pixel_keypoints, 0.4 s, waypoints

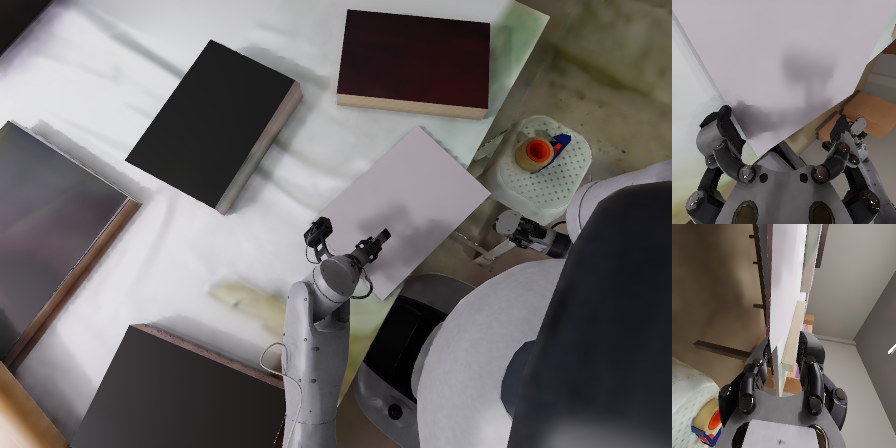R 376 0 844, -87 -37 34, -23 -32 -92, 38. L 75 59 843, 41 -24 88, 62 -64 -46, 121. Camera 877, 0 -22 -97

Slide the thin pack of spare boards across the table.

R716530500659507504663493496 L525557502562501503523559502
